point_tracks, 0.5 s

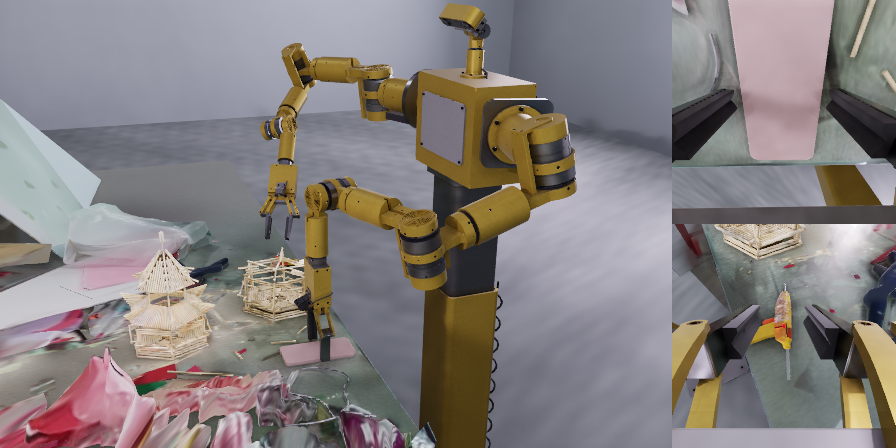R -173 34 2182, -7 93 -37, -99 -4 10, 47. L -40 296 1710, 1 94 34, -29 -33 90, 90. Camera 869, 0 -94 -34
0: (281.5, 198.5, 2.226)
1: (288.6, 235.9, 2.179)
2: (266.4, 235.0, 2.185)
10: (318.0, 304.7, 1.668)
11: (312.4, 340.2, 1.759)
12: (325.4, 363.0, 1.660)

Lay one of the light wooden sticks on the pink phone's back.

0: (281.5, 198.5, 2.226)
1: (288.7, 235.9, 2.179)
2: (266.3, 235.0, 2.185)
10: (316.5, 291.3, 1.669)
11: (312.3, 331.8, 1.740)
12: (322.4, 345.3, 1.678)
